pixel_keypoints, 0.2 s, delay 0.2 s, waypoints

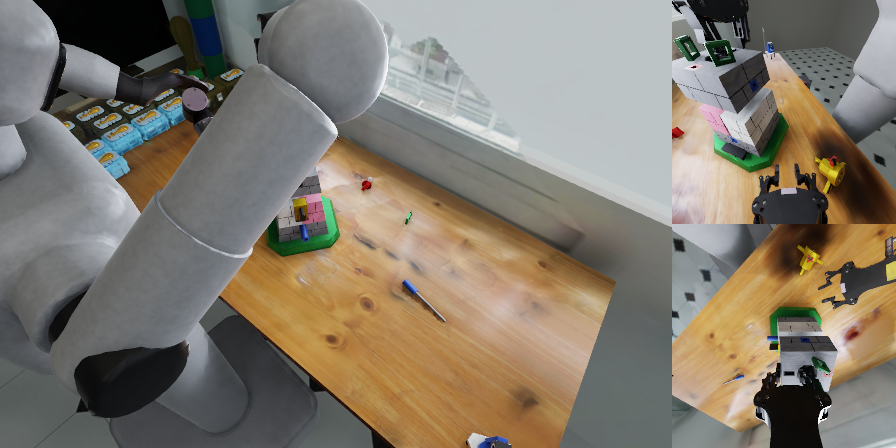R -84 -104 758, -1 62 78, -21 -76 61, 31. L -237 -70 919, 45 89 11, -81 46 -38, 29. Camera 735, 0 -62 -78

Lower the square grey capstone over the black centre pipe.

R456361505461434517460425492 L387397500399467498418453502
